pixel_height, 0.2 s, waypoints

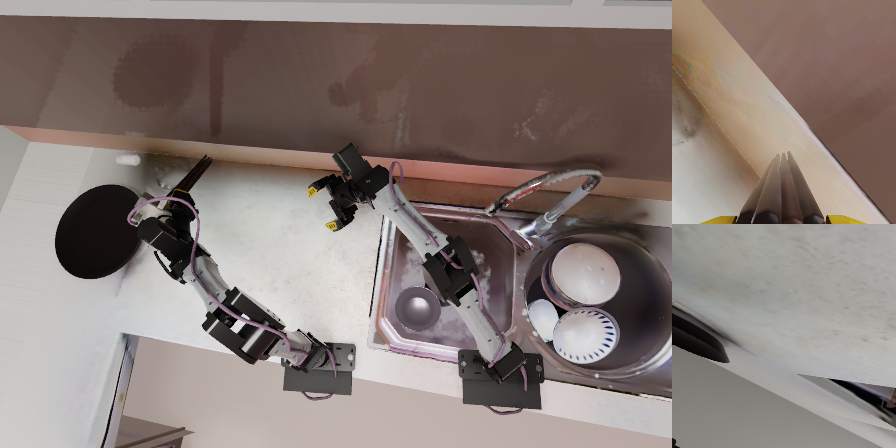R -201 1017 372, -76 64 -11, 44 39 -81, 79. L -565 933 397, -33 29 90, 72 -54 44, 26. Camera 1373, -15 94 31, 99 16 0

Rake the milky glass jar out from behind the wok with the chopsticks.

R321209356500500500501 L154193448501486513474
